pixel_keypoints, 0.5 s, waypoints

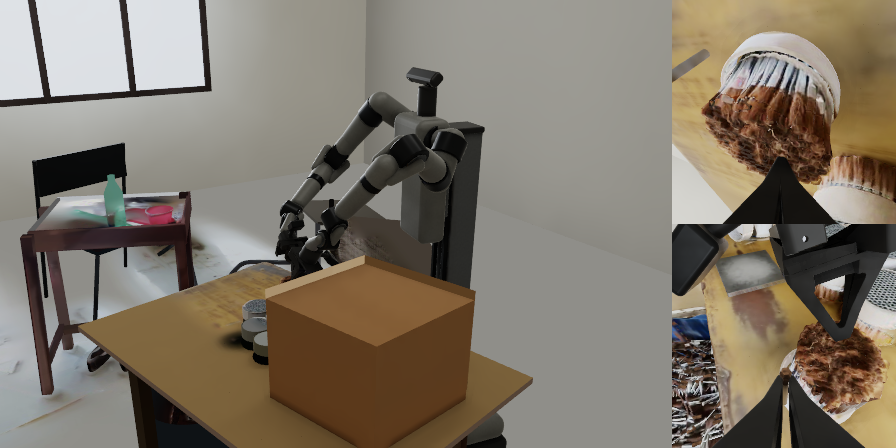R -109 129 1862, 39 68 -62, -89 12 -43, 4. L -124 169 1791, -46 76 46, 49 64 -59, 0. Camera 835, 0 -94 -34

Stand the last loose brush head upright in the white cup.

R454525502468562497464563500 L477542501461590501458583501
